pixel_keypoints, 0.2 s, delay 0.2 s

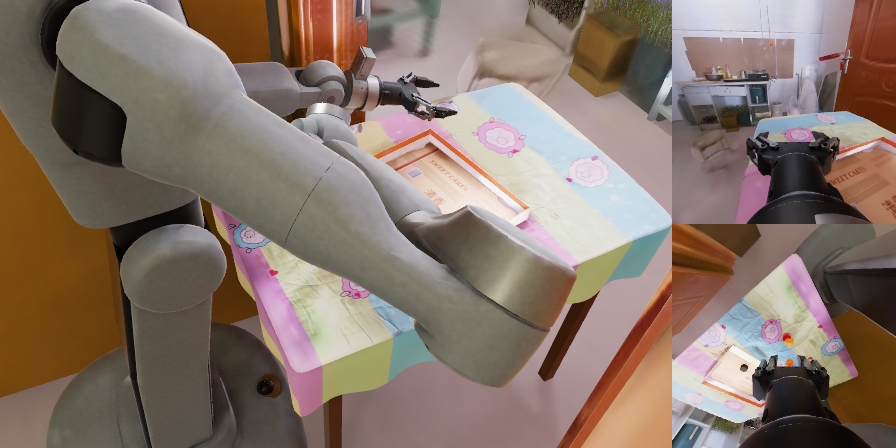R 3 10 1040, 6 34 94, -98 -17 12, 45. L 246 -275 1323, 93 0 36, 26 71 -65, 102. Camera 896, 0 -67 -74

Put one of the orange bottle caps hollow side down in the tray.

R488494520514533518474527517
